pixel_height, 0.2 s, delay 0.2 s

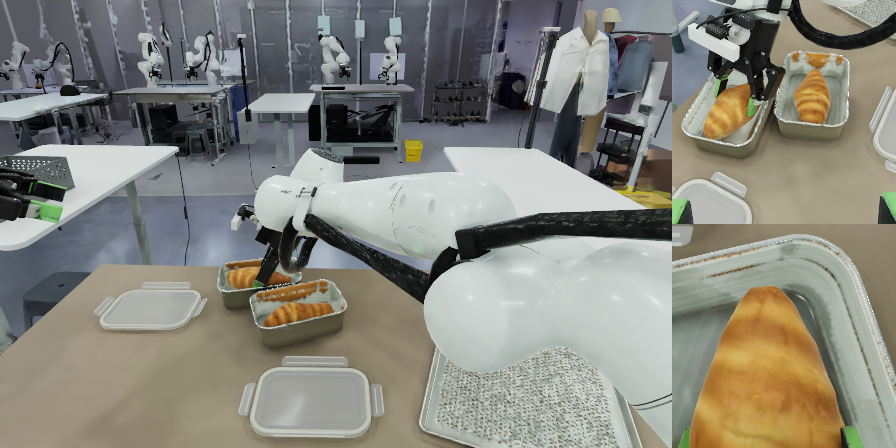R -176 497 783, -47 88 11, 9 -8 99, 66. L -409 220 550, 78 46 43, 49 0 -87, 83. Camera 544, 0 42 91, 100 1 0

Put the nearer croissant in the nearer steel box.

R261278044500500500466 L064205324500500500500
